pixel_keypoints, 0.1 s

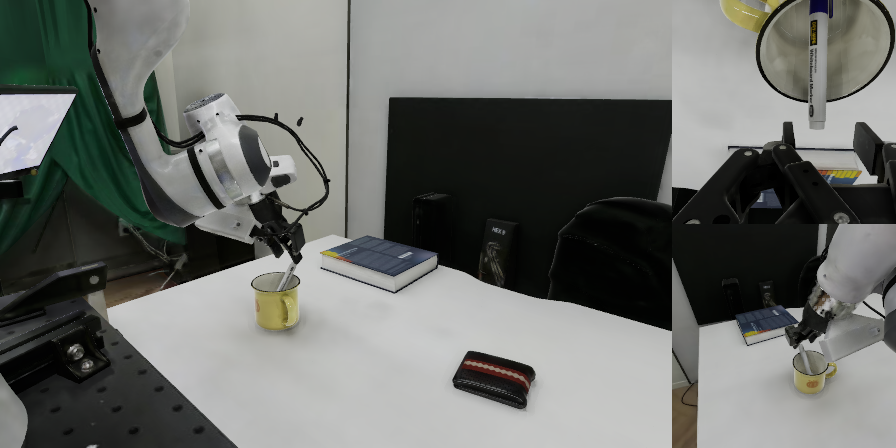R -98 62 873, 30 73 62, -79 -17 59, 49. Camera 441, 0 -96 -28

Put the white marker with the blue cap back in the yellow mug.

R422444470466523461430509483
